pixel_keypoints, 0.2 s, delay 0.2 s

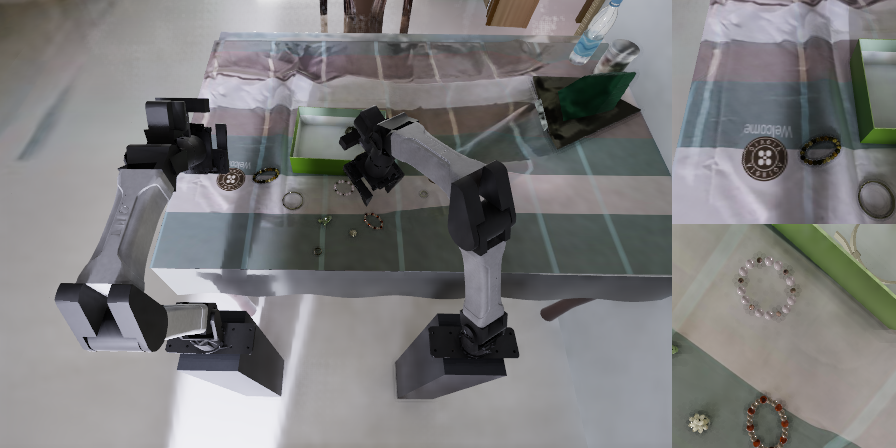R 108 -73 954, -15 32 94, 81 -50 30, 70. L -284 -135 825, 3 -33 95, 100 2 -2, 74. Camera 886, 0 -49 -87

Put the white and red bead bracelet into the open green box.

R558455474532492482558471475 L354427500396412500355410500
